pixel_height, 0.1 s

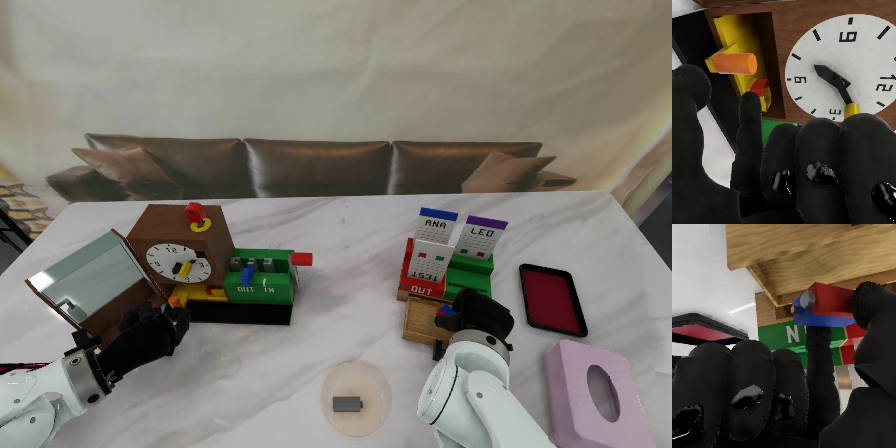R 211 557 320, -40 71 58, -82 -1 -57, 23, tips -4 -141 184, 4 -170 177, -8 -135 90, 7 -131 85, 13 -128 73. L -330 556 315, -28 66 70, 79 -26 56, 31, tips -28 138 182, -24 175 174, -19 137 89, -7 134 77, 6 123 69. Camera 617, -1 70 71, 100 1 0

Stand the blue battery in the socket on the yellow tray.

R450312065502500500492t499500500i500500500 L164318061500500500503t500500500i500500500
